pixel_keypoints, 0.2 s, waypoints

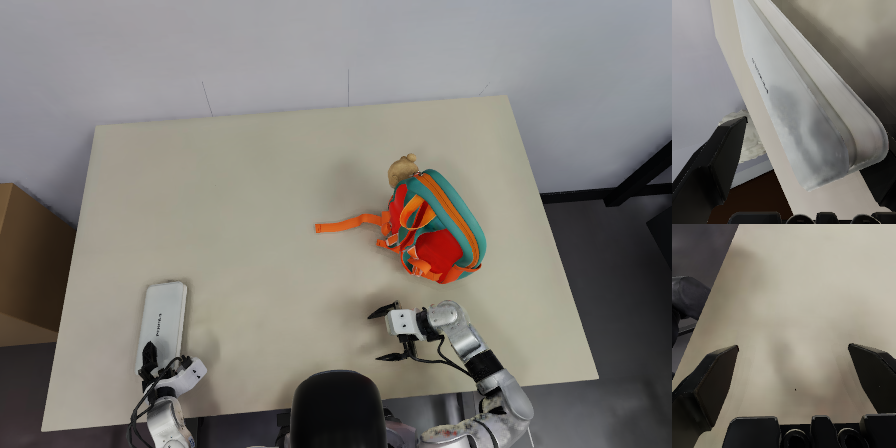R 89 245 945, -84 36 41, -17 -89 43, 81. L -380 285 941, -40 -48 78, 24 77 59, 68. Camera 1012, 0 -42 -91

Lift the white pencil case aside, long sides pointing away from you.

R592646501546704501536634501 L328774489335729496311687491
